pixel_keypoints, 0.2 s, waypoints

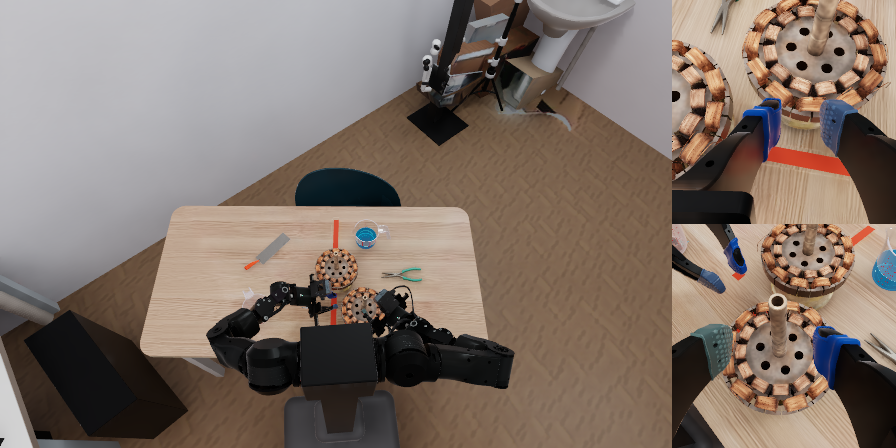R 107 239 1197, -57 -23 79, 71 -63 32, 55. L -8 242 1270, 83 18 53, 13 86 -49, 27. Camera 1370, -2 -48 -88

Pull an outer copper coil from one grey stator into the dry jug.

R564645503526635501546606504 L463609501498621504496603500
